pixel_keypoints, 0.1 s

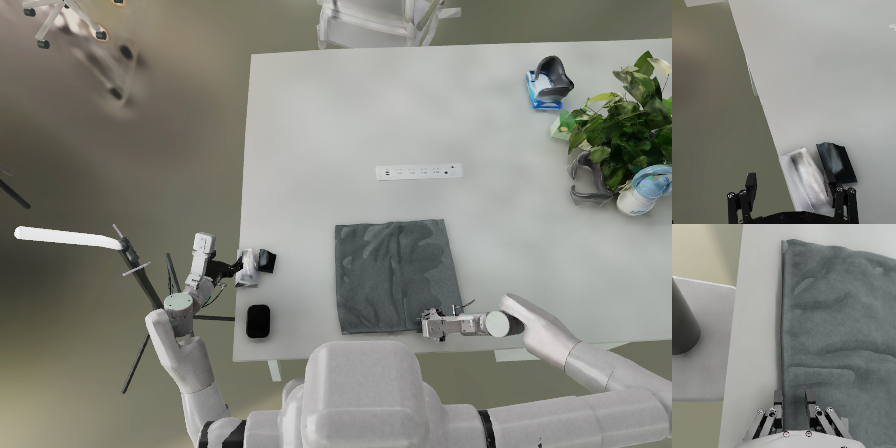R 239 282 1196, -63 20 75, -8 -98 20, 23. L -304 95 1188, 19 -43 88, 97 22 -10, 70. Camera 1225, 0 -45 -89

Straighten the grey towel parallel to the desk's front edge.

R621649500586665499584637501
